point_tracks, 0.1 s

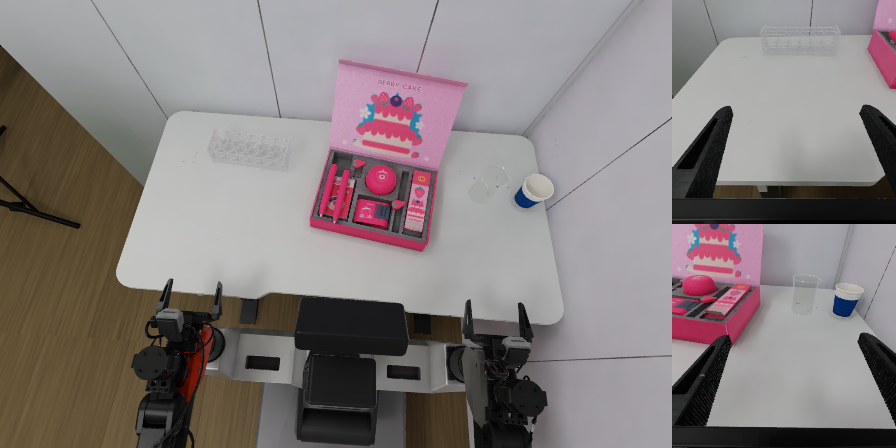R 341 179 754, 7 -94 35, 100 4 -8, 100. L -316 139 783, 6 -92 39, 100 7 1, 101. Camera 907, 2 -39 -92
0: (499.1, 366.8, 0.712)
1: (465.4, 305.1, 0.759)
2: (523.1, 308.7, 0.748)
10: (183.2, 342.0, 0.736)
11: (222.3, 287.5, 0.784)
12: (168.2, 284.0, 0.782)

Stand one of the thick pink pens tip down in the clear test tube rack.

10: (178.8, 340.1, 0.715)
11: (212.2, 284.8, 0.768)
12: (175.6, 281.8, 0.769)
